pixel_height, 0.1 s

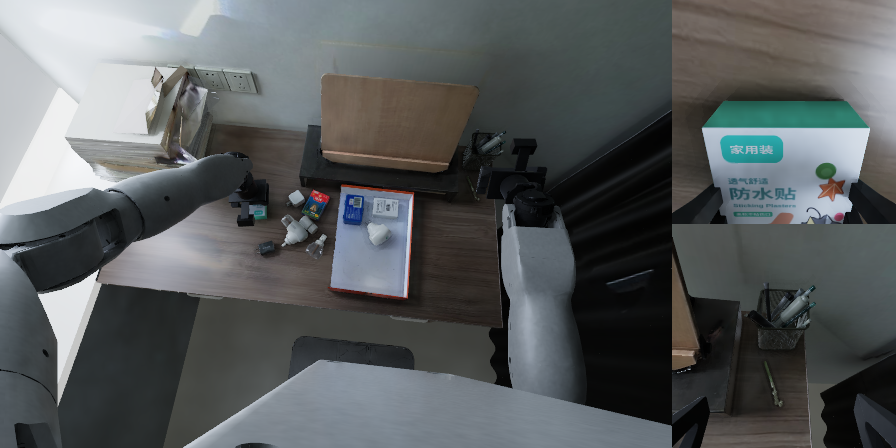R 404 711 401, 18 61 77, 98 -15 -12, 89. L -252 925 411, 0 100 0, -100 0 -5, 60. Base. Head 5 69. Camera 945, 0 94 35, 100 1 0

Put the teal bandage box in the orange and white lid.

R504171234 L255202036500500500495 E500501
